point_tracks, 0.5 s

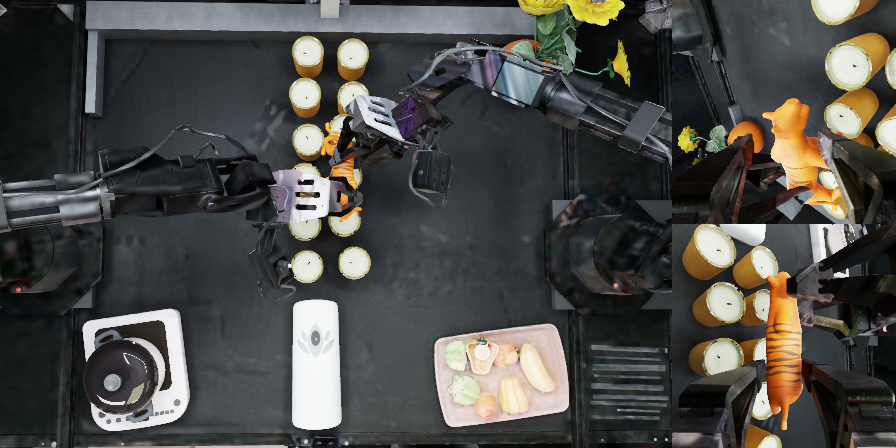R 13 -88 705, -65 47 60, -70 -6 -71, 29. L 4 -34 687, 70 4 72, -71 -5 70, 47. Camera 856, 3 -7 -100
0: (407.9, 110.9, 0.633)
1: (357.0, 164.5, 0.723)
2: (333.3, 159.3, 0.688)
10: (270.2, 191.4, 0.601)
11: (322.1, 198.9, 0.710)
12: (357.1, 199.9, 0.663)

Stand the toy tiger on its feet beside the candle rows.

0: (407.9, 111.0, 0.633)
1: (350.3, 163.0, 0.712)
2: (340.6, 160.9, 0.698)
10: (228.5, 196.7, 0.562)
11: (289.1, 203.7, 0.672)
12: (324.4, 207.7, 0.625)
